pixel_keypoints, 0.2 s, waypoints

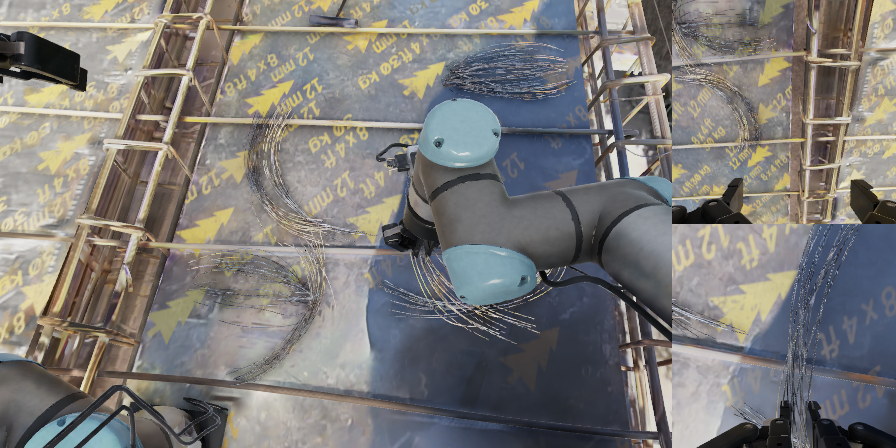R 136 40 720, 5 42 91, 99 -14 1, 16. L -306 -153 469, 9 -5 99, -99 -11 8, 87. Camera 767, -6 -42 -91

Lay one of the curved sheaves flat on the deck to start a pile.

R583444531569500526580491529
